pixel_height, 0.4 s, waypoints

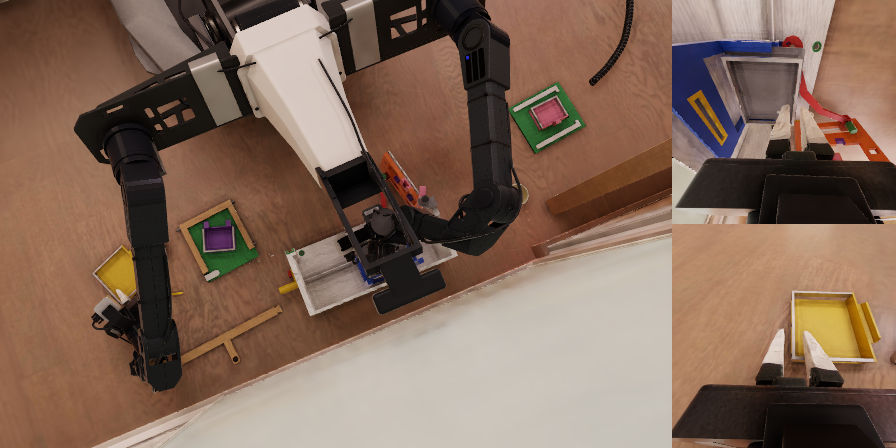R -536 1468 31, -62 50 60, 70 0 72, 22. L 101 1372 179, 0 100 1, -37 -1 93, 11. Camera 1494, 0 99 15, 100 0 0

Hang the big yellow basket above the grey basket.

R113293018500501499500 L378234123500500500499
